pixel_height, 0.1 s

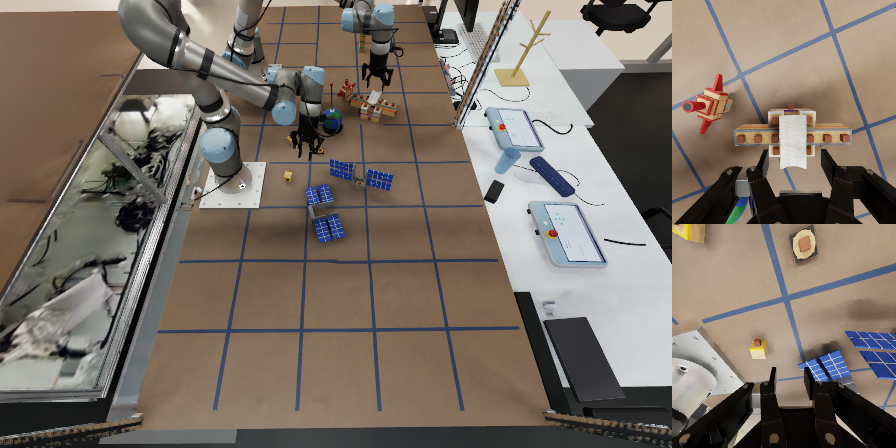R -135 875 813, -17 90 -41, 96 6 -29, 39. L 175 841 1200, 1 100 1, 93 -1 -38, 68. Camera 991, -1 87 49, 100 1 0

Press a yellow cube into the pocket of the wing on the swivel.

R291161067518492491501 L375088151
